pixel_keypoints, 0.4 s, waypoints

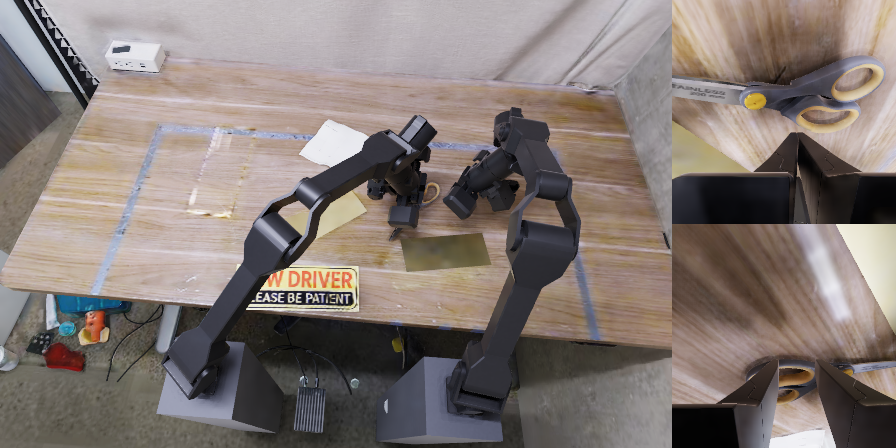R 267 -61 936, -38 38 85, -58 62 -53, 24. L 193 -60 937, 48 32 82, 22 -95 24, 0. Camera 838, 2 -48 -88

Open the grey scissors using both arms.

R650417506619445508610465505 L564425506582447508582459509
